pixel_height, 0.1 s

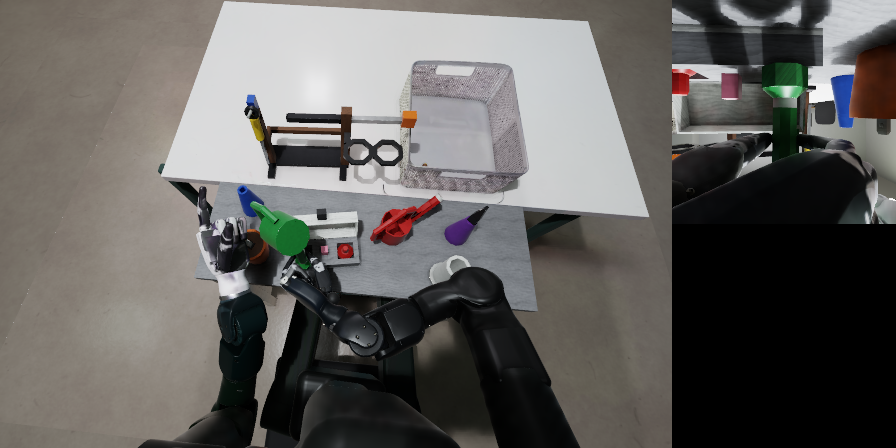R -82 624 170, -12 34 93, -99 0 -13, 20, tips -15 83 173, -17 129 181, -23 96 122, -42 99 120, -60 102 115. L -203 441 203, 26 -86 45, -58 23 78, 90, tips -4 72 170, -9 176 176, 4 105 117, 24 109 118, 42 111 116. Camera 717, -1 93 36, 100 1 0

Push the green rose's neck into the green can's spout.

R300254103500499499480t500500500i500500500 L217207276500500500505t500501500i500499500
